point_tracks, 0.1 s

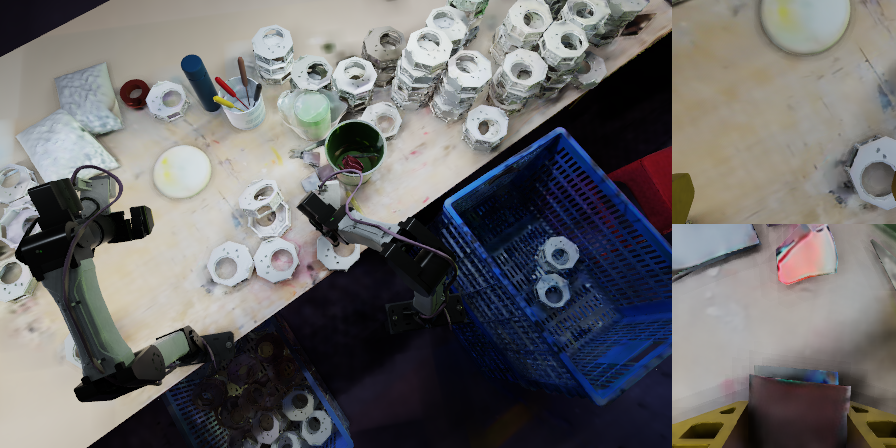R -15 -32 1177, -4 -22 97, 99 -11 2, 39. L -460 -8 870, -7 -19 98, 99 -14 5, 94. Camera 1133, 0 -28 -96
0: (332.2, 221.6, 1.060)
1: (320.5, 213.9, 1.176)
2: (340.8, 211.6, 1.177)
10: (91.4, 232.1, 0.753)
11: (147.4, 216.7, 0.873)
12: (92.9, 224.1, 0.868)

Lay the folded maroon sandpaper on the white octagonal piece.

0: (332.1, 217.9, 1.028)
1: (320.8, 210.4, 1.144)
2: (340.6, 208.1, 1.145)
